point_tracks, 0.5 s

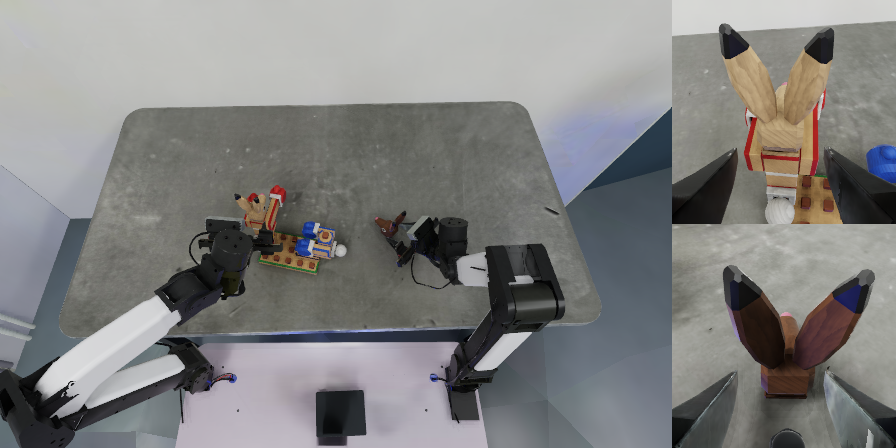R 162 25 993, -64 -28 72, 68 -64 35, 55. L -185 1 796, 7 -54 84, 100 7 -4, 55. Camera 918, 0 -48 -88
0: (432.4, 247.5, 0.906)
1: (387.1, 242.3, 0.980)
2: (404.3, 224.3, 1.006)
10: (233.8, 259.0, 0.695)
11: (267.8, 226.0, 0.794)
12: (233.6, 223.4, 0.797)

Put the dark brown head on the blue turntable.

0: (427.3, 244.5, 0.919)
1: (383.1, 239.1, 0.993)
2: (400.6, 221.6, 1.019)
10: (233.9, 258.9, 0.695)
11: (267.9, 226.0, 0.794)
12: (233.6, 223.5, 0.797)
